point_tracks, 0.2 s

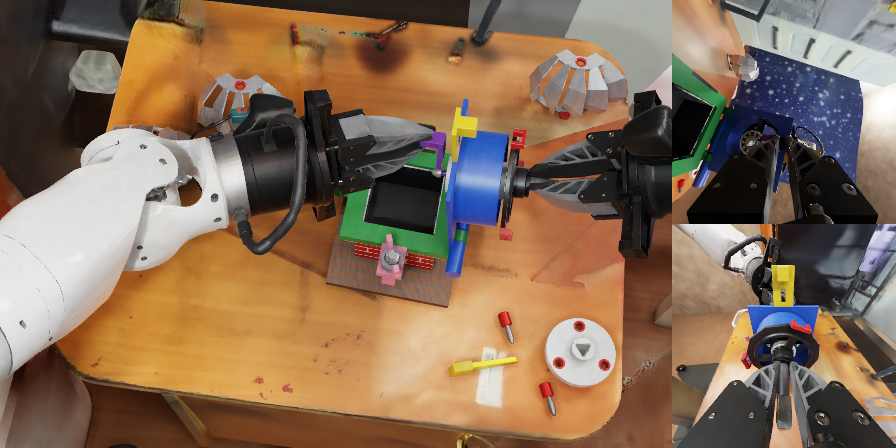R 184 -34 832, -83 5 56, 20 -90 38, 12. L 73 -72 818, 96 -24 14, -3 -60 -80, 6. Camera 924, 0 -39 -92
0: (684.2, 173.9, 0.765)
1: (541.7, 201.4, 0.826)
2: (546.0, 169.3, 0.838)
10: (286.1, 172.4, 0.801)
11: (420.7, 130.4, 0.807)
12: (419.6, 150.7, 0.828)

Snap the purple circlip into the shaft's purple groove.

0: (684.0, 174.1, 0.764)
1: (542.3, 195.4, 0.828)
2: (545.0, 175.3, 0.836)
10: (289.5, 177.0, 0.805)
11: (422.1, 133.5, 0.813)
12: (422.0, 149.3, 0.828)
